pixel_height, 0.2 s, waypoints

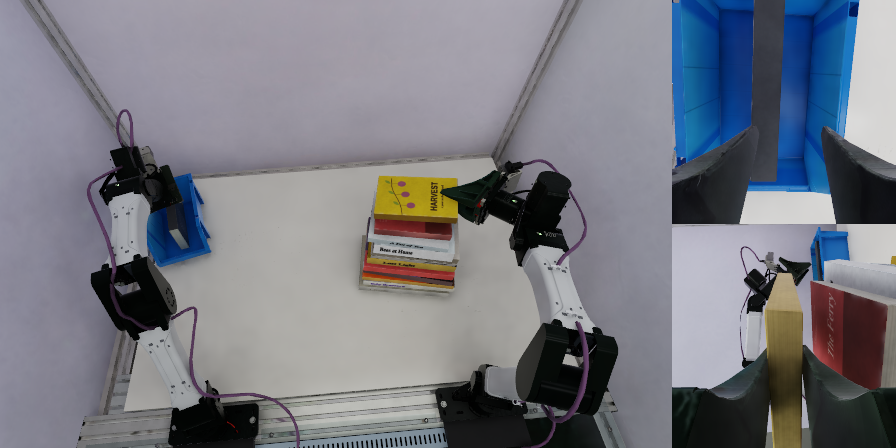R 229 652 495, -76 11 64, 12 99 -3, 20. L -474 816 610, -18 75 64, 93 -9 36, 45. Camera 976, -2 84 54, 100 2 0

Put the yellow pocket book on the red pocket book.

R448194324500500500480 L167200155498504506499
